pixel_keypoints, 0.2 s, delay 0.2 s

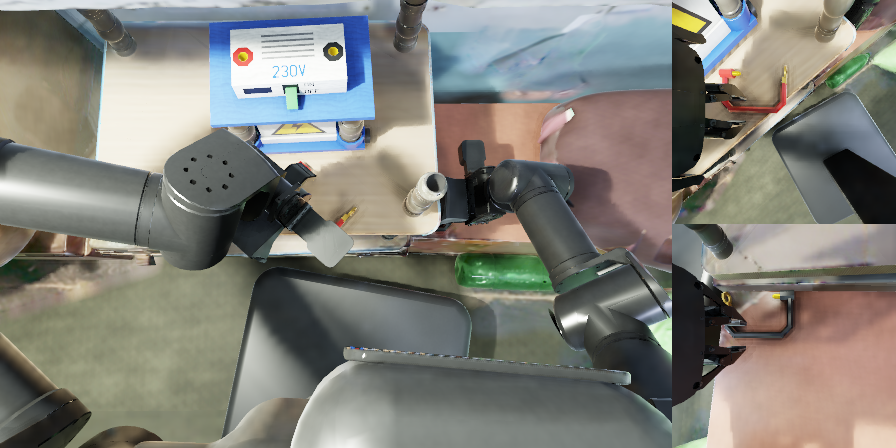R 281 -23 1034, -5 19 98, 100 -2 6, 32. L -81 -22 710, 5 13 99, -66 75 -7, 33. Camera 730, 0 -16 -99

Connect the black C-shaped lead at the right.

R631470513602487511625487511 L439462520444498517462467516
